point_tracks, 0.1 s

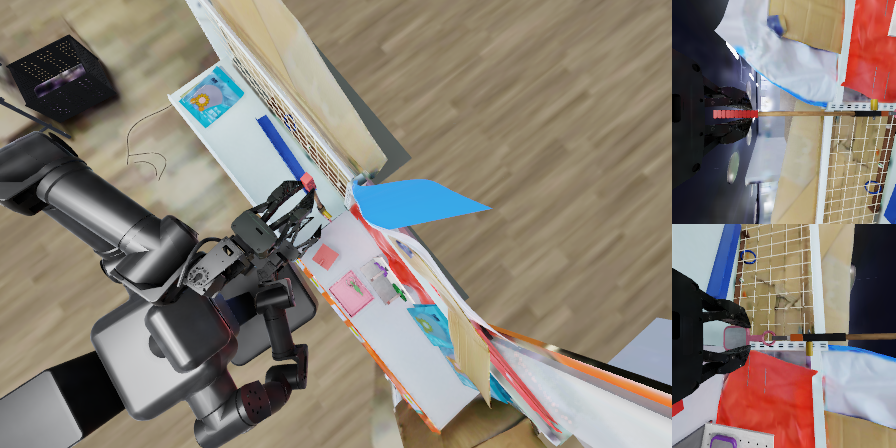R -71 -6 1025, 67 -72 17, 74 67 -8, 36. L -57 -73 574, 66 -67 34, -73 -67 9, 16. Camera 1194, 0 -12 -99
0: (293.1, 246.8, 1.005)
1: (310.7, 217.1, 1.027)
2: (322.0, 227.4, 1.023)
10: (263.6, 228.2, 0.533)
11: (301.6, 182.1, 0.576)
12: (314.3, 193.8, 0.573)

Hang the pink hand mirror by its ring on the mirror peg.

0: (293.1, 246.8, 1.005)
1: (310.6, 217.0, 1.027)
2: (322.0, 227.5, 1.023)
10: (263.7, 228.2, 0.533)
11: (304.4, 184.7, 0.575)
12: (311.6, 191.2, 0.573)
